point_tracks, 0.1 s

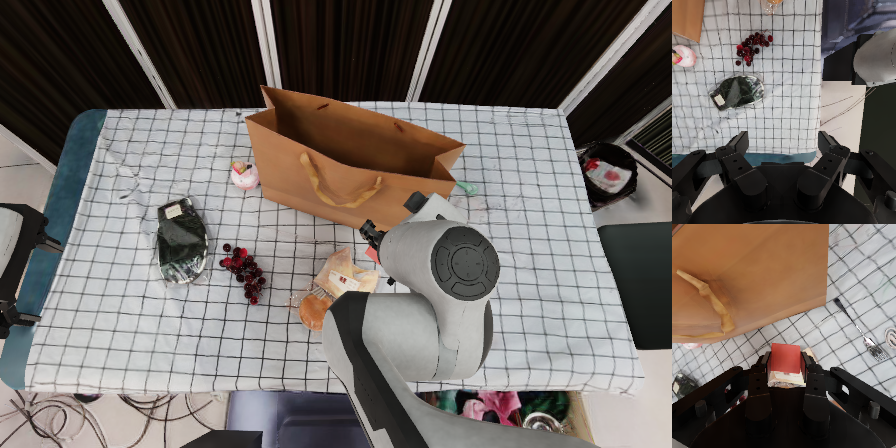R 86 44 678, -11 2 99, 77 63 7, 35. L -383 76 483, -3 37 93, -4 93 -37, 85. Camera 840, 3 -37 -93
0: (402.3, 251.8, 0.558)
1: (371.8, 238.9, 0.676)
2: (394.6, 257.6, 0.680)
10: (-41.3, 255.9, 0.372)
11: (28.7, 323.8, 0.464)
12: (55.5, 244.4, 0.503)

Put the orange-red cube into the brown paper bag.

0: (414.9, 243.2, 0.506)
1: (396.6, 240.1, 0.626)
2: (403.9, 249.6, 0.625)
10: (-41.6, 255.8, 0.372)
11: (28.4, 323.9, 0.464)
12: (55.3, 244.4, 0.503)
